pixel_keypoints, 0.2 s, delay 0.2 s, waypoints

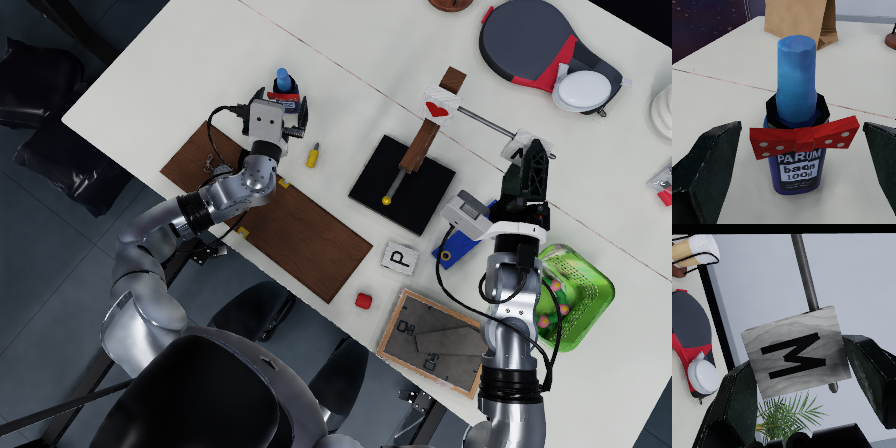R 233 -82 578, 18 -96 22, -1 -22 -97, 56. L -91 -217 806, 20 -91 38, 98 21 0, 68. Camera 833, 0 -22 -98

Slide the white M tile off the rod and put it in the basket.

R705563492701433488727404494 L429400499473320500420303500
